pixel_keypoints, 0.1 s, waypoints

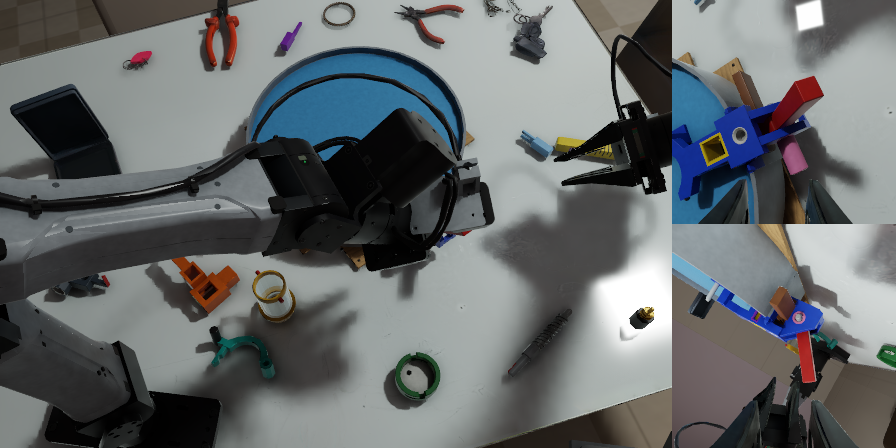R 275 -66 709, -87 26 42, 31 95 6, 26. L 91 -5 675, 48 4 88, 19 97 -14, 29. Camera 737, -7 -47 -88

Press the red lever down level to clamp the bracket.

R845373508728390507740451506 L557445491600512490600441491
